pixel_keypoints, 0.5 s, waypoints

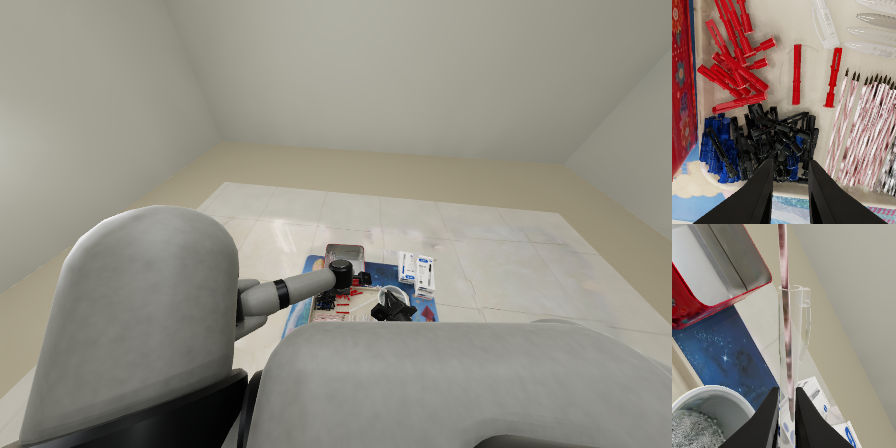R 188 249 668, -17 -52 83, 53 -76 -37, 8. L 14 256 714, 1 71 71, 3 71 -71, 17. Base. Camera 808, 0 -70 -71

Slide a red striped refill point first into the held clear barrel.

R569657503552610502555606509 L503577500503611492502593504 B500500500
